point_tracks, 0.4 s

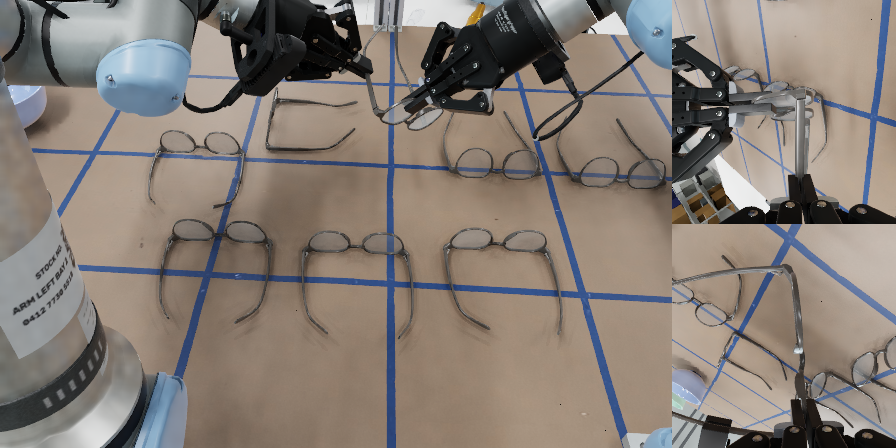R 98 -152 695, -74 44 51, 35 90 -27, 4. L 33 -201 707, 75 21 62, -65 42 64, 4. Camera 572, 1 -70 -72
0: (499.4, 44.9, 0.634)
1: (410.5, 94.7, 0.698)
2: (417.9, 110.7, 0.692)
10: (286.1, 25.0, 0.632)
11: (355.7, 71.8, 0.715)
12: (368.2, 60.7, 0.700)

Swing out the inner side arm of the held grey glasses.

0: (499.4, 44.2, 0.633)
1: (411.4, 95.4, 0.698)
2: (416.3, 108.1, 0.690)
10: (281.4, 37.2, 0.612)
11: (350.4, 67.8, 0.703)
12: (362.2, 57.6, 0.689)
